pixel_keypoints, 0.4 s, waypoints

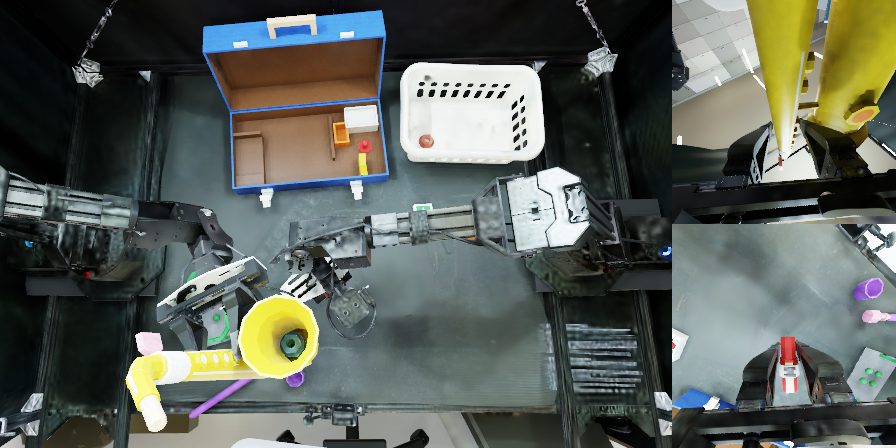R -7 123 779, 21 47 86, -80 59 -14, 22. L -139 159 489, 33 72 -61, 88 -46 -7, 39. Camera 860, -2 -22 -98

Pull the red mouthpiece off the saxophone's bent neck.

R471552529496595510487604514 L372577500403684501367710499
